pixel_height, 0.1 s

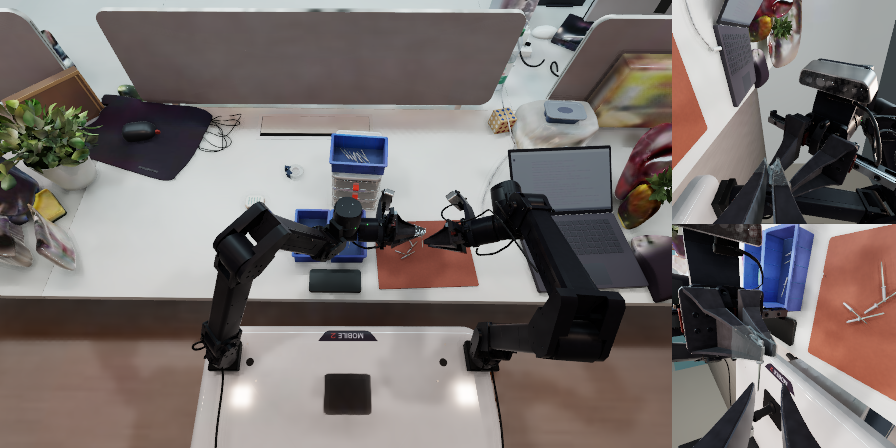R 226 763 380, -79 61 8, 61 78 12, 21. L 202 766 411, 100 2 -1, 2 -100 -2, 2. Camera 937, 0 87 49, 100 0 0

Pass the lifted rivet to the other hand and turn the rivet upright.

R435242171548492506501 L419231172540500499498
